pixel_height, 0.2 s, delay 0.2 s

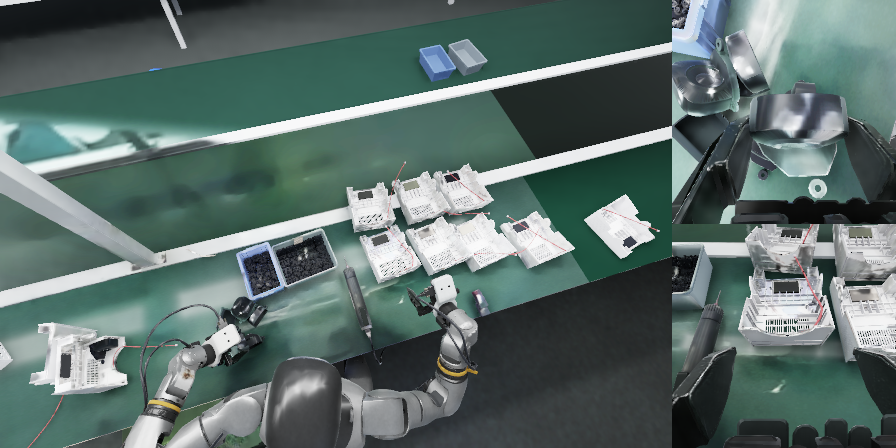R 257 858 216, -29 61 73, 94 4 34, 82. L -247 935 76, 46 82 33, 57 1 -82, 58. Camera 1031, 2 91 42, 100 -2 0

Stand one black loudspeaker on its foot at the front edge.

L243349093514469497460
